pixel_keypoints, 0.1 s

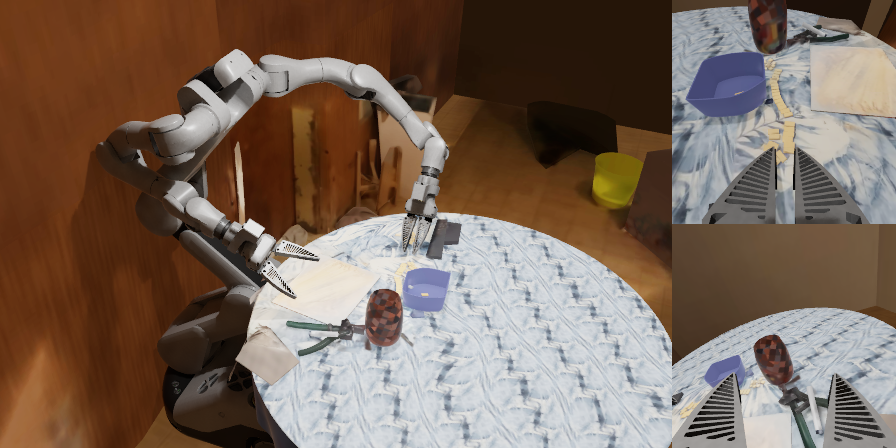R -82 140 1682, 87 50 -5, -45 72 -53, 119. L 236 80 2021, -27 96 -8, -91 -23 34, 23. Camera 1255, 0 -83 -56

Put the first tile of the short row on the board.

L582484505567535505577538506
